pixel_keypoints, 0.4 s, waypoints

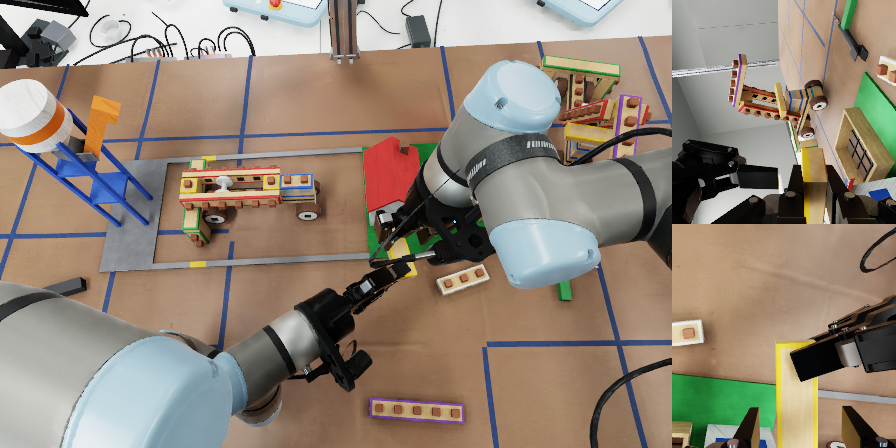R 104 25 664, -19 44 88, -95 14 -28, 55. L 100 73 678, 81 -45 38, -17 43 89, 16. Camera 828, -5 -41 -91

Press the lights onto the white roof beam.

R590482539585529533539541532 L502629500561573489565566510
